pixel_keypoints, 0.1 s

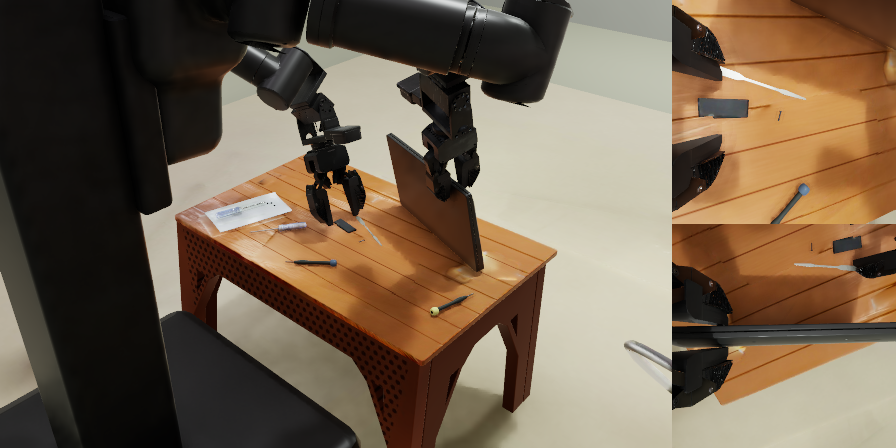R 225 -67 1298, 19 62 76, 87 -47 17, 25. L 15 -12 1497, 26 95 19, -79 33 -52, 60. Camera 800, 0 -85 -53

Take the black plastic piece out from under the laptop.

R613381500609455500626441500 L492415501491503500522483502
